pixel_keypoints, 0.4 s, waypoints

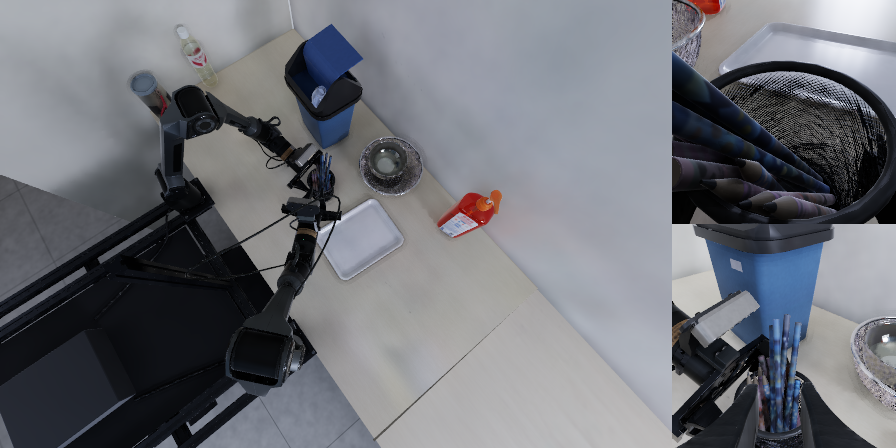R -56 -91 770, 14 -85 51, 99 14 -4, 25. L -55 -139 912, 72 65 25, -61 76 -21, 86. Camera 911, 0 -26 -97

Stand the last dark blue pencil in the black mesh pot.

R472506500472451501490455500 L457401500475454501492424498
